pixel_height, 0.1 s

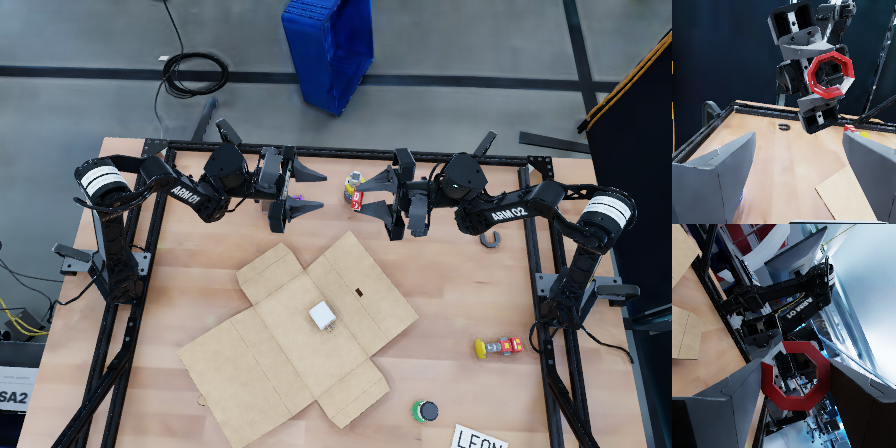R 55 790 380, -99 -10 -12, 3 -89 46, 44. L -25 837 418, 99 -3 -10, -10 -16 -98, 61. Camera 992, 1 92 38, 100 -1 0

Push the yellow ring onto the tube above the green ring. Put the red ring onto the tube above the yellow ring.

R361197200492506498456 L319187138506503506501
